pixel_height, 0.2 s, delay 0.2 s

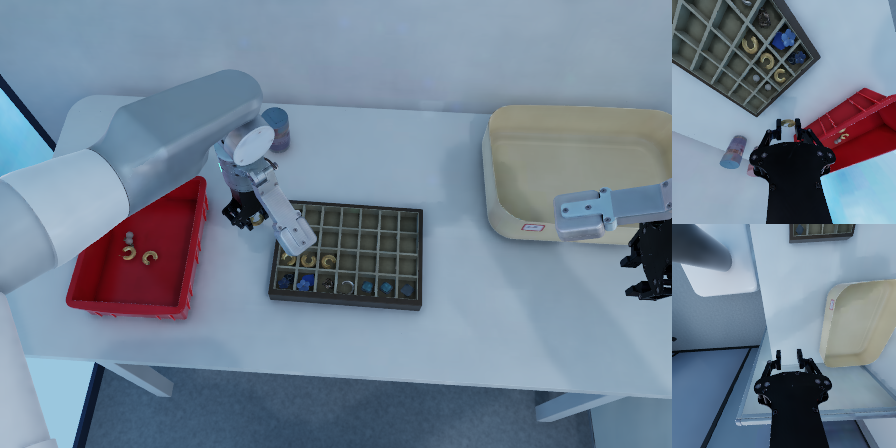R 353 593 231, 0 100 0, 7 0 100, 29. L -129 766 396, -3 100 3, -75 -1 -66, 23. Camera 862, 0 89 45, 100 0 0

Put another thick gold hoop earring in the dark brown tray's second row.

R637274268500500500501 L348250069496510496495
